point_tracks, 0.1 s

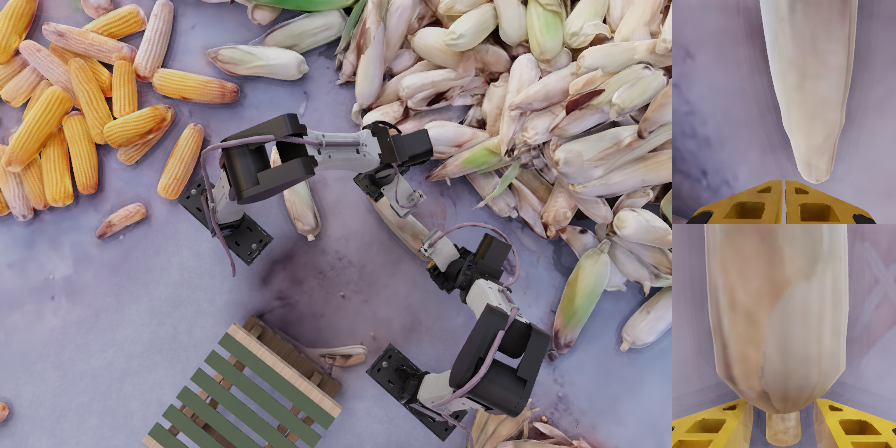R 236 82 1147, -23 -21 95, 73 -69 3, 28. L 106 -81 1110, 15 25 96, -75 66 -5, 0. Camera 1186, -1 -10 -99
0: (464.9, 276.3, 1.034)
1: (432.1, 267.4, 1.147)
2: (447.4, 252.8, 1.148)
10: (380.4, 167.6, 0.996)
11: (380.8, 190.1, 1.110)
12: (387.5, 184.2, 1.111)

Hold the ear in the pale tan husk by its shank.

0: (461.8, 283.9, 1.031)
1: (440.3, 266.8, 1.147)
2: (446.8, 260.9, 1.145)
10: (380.9, 169.8, 1.005)
11: (380.0, 192.0, 1.119)
12: (386.7, 186.1, 1.120)
